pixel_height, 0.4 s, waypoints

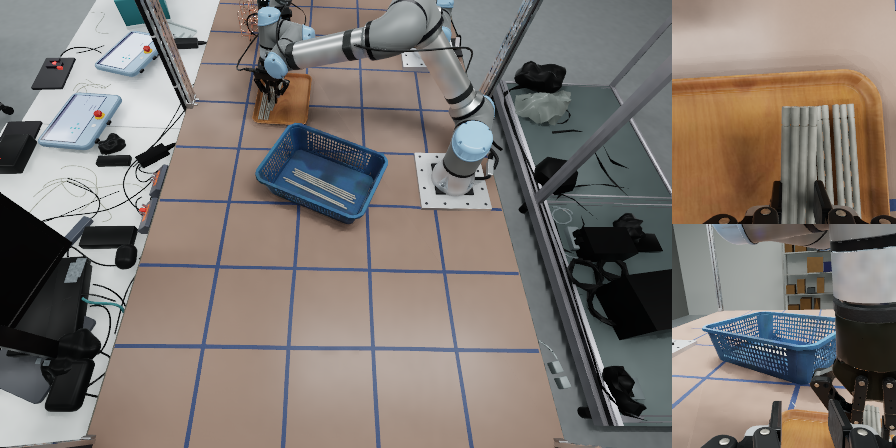R -148 866 1210, 21 14 -97, -98 5 -21, 35. L -212 967 1098, -6 99 -14, -99 -4 12, 24. Camera 1024, 4 87 48, 100 -4 0

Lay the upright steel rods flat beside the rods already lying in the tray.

R289059158500500500501 L276103042508492494477
